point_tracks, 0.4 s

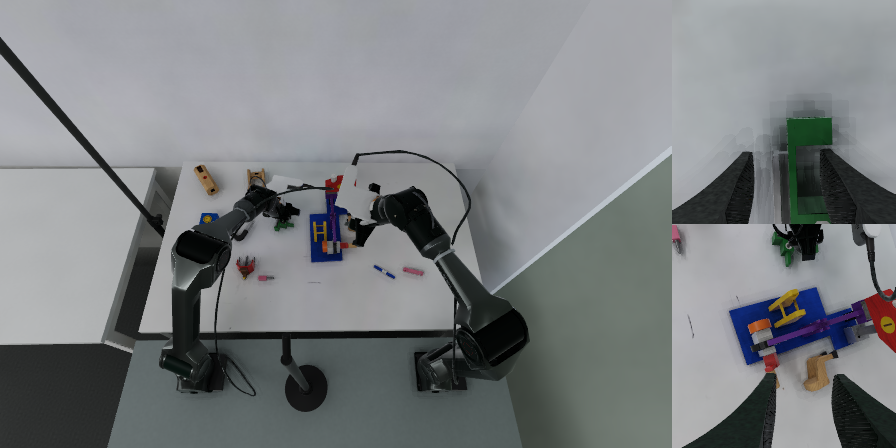R 41 -14 826, -41 9 91, 28 -93 22, 34. L -178 -34 1116, 5 17 98, 98 18 -8, 40. Camera 980, 1 -50 -87
0: (379.3, 212.1, 0.717)
1: (350.0, 228.8, 0.820)
2: (356.1, 207.7, 0.832)
10: (272.2, 205.3, 0.998)
11: (289.9, 215.2, 1.114)
12: (271.9, 211.9, 1.119)

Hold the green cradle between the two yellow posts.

0: (379.3, 212.2, 0.717)
1: (349.9, 228.9, 0.820)
2: (356.2, 207.6, 0.832)
10: (272.1, 205.9, 1.003)
11: (290.1, 215.9, 1.119)
12: (272.0, 212.8, 1.124)
